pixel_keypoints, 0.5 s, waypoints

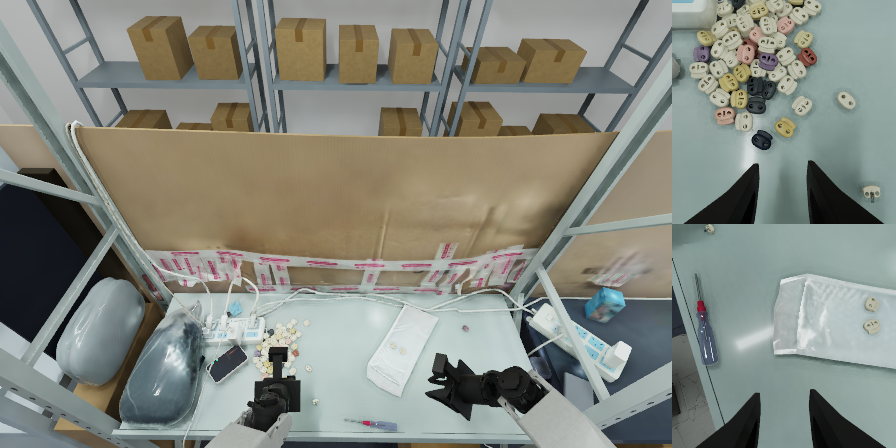R 228 390 789, -61 33 72, 41 -64 65, 30. L -133 398 824, -3 17 99, 100 -1 4, 28. Base. Camera 944, 1 -71 -71

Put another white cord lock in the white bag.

R641746500593761497597727503 L448755545464728541441731538 B500500500
